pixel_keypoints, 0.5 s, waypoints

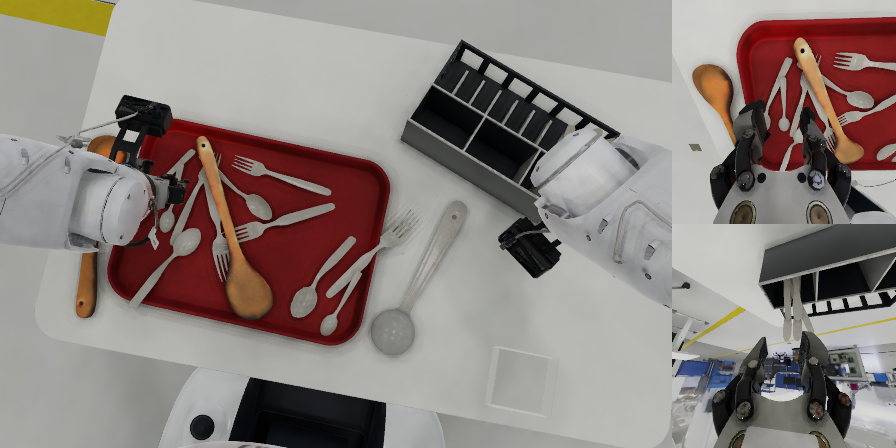R 320 -59 813, 32 -10 94, -67 -73 15, 44. L -259 -62 954, 7 -17 98, 97 22 -4, 44. Camera 998, 0 -17 -99

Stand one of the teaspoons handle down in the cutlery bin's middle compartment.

R753437486766460488727403489 L300453500352447500308432500
